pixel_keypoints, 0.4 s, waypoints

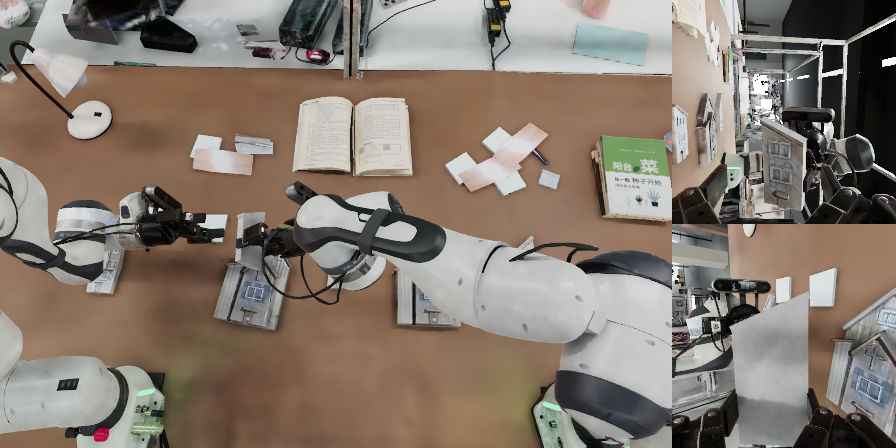R -183 52 949, -83 21 52, 56 32 76, 62. L -273 3 1000, 98 -7 -21, -22 -38 -90, 87. Camera 1129, -1 -38 -93

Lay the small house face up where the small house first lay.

R452510522397517515409526487 L345509498373483479403511483
